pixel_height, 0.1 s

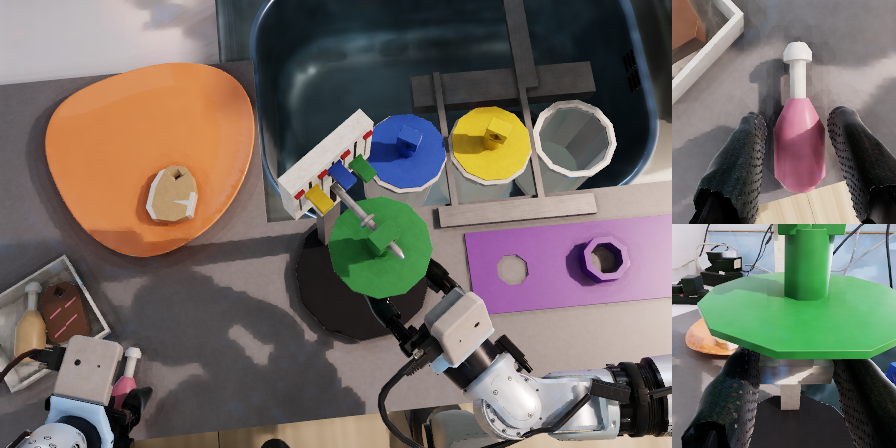R 43 655 137, -67 0 74, 74 0 67, 38. L -225 766 24, 9 91 41, 98 -1 -19, 37. Camera 803, 0 97 26, 100 0 0

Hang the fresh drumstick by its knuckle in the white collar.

R382266147500500500482 L113407030474496504499
